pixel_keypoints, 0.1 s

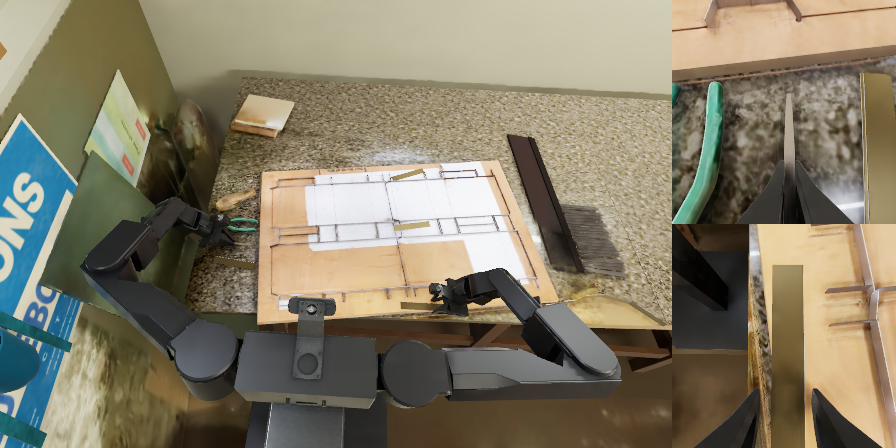R 298 246 1123, -53 45 72, 4 -83 55, 36. L -346 62 1245, 66 45 59, -6 82 -57, 7. Camera 1088, 2 -56 -83

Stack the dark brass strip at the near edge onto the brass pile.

R630603501600639498598607503 L365503500396531502397525498
